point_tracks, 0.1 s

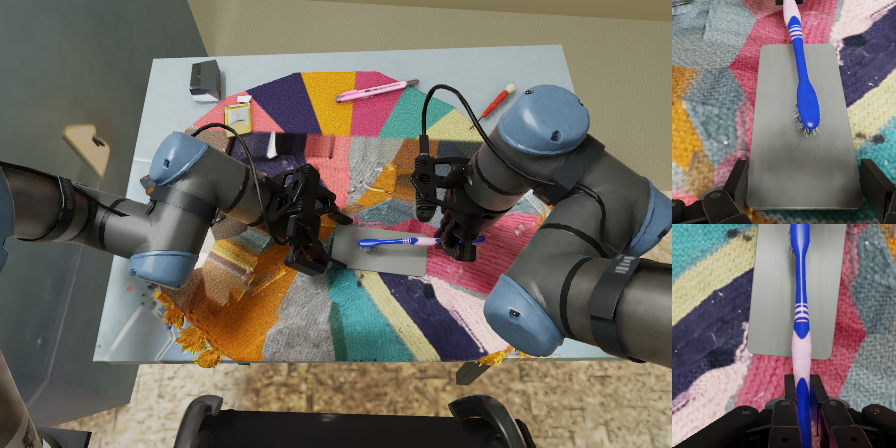R 164 23 778, -16 42 89, 3 -90 43, 12. L 14 33 826, 74 38 56, -13 89 -43, 75. Camera 765, -5 -44 -90
0: (474.5, 203.8, 0.670)
1: (443.7, 248.9, 0.771)
2: (442.5, 229.9, 0.785)
10: (286.4, 215.5, 0.759)
11: (340.8, 271.6, 0.805)
12: (348.2, 218.5, 0.847)

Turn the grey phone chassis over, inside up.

0: (480.5, 172.0, 0.674)
1: (457.1, 219.1, 0.777)
2: (451.3, 208.1, 0.785)
10: (286.4, 215.5, 0.759)
11: (341.2, 268.5, 0.808)
12: (347.8, 221.3, 0.844)
